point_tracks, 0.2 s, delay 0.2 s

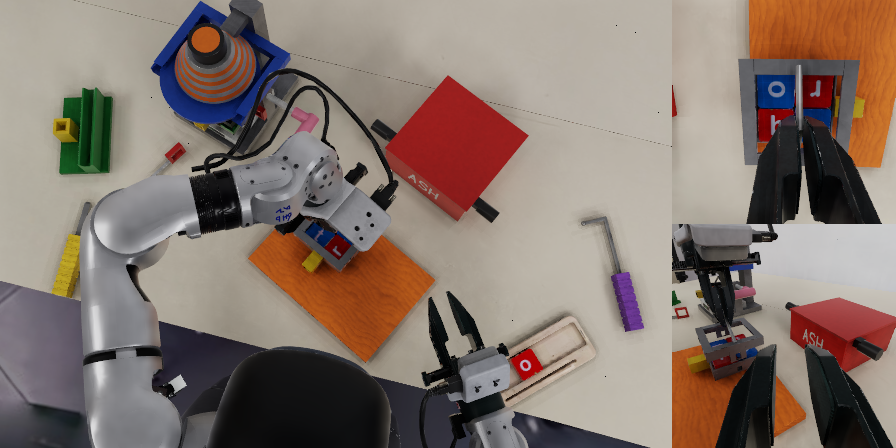R 121 91 794, -33 -92 22, 94 -32 7, 18. L -1 0 855, 21 40 89, -64 75 -18, 4. Camera 911, 0 -23 -97
0: (482.1, 406.9, 0.768)
1: (427.0, 309.5, 0.793)
2: (457.8, 298.6, 0.796)
10: (311.0, 179.9, 0.748)
11: (329.0, 231.6, 0.853)
12: (341.3, 217.1, 0.857)

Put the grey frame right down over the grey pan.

0: (482.0, 406.8, 0.768)
1: (426.7, 309.5, 0.793)
2: (458.2, 298.4, 0.796)
10: (312.7, 181.0, 0.750)
11: (330.1, 231.1, 0.856)
12: (340.6, 218.9, 0.860)
